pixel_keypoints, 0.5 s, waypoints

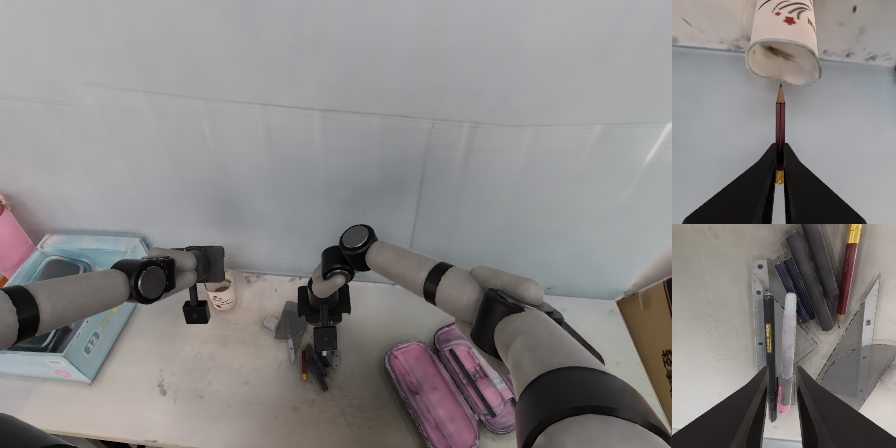R -22 209 848, 2 71 70, -100 5 -2, 21. L -260 74 836, 0 -4 100, -100 2 0, 5. Camera 792, -2 -71 -70

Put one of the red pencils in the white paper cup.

R485601509498650508476652508 L357563515373551513383551512
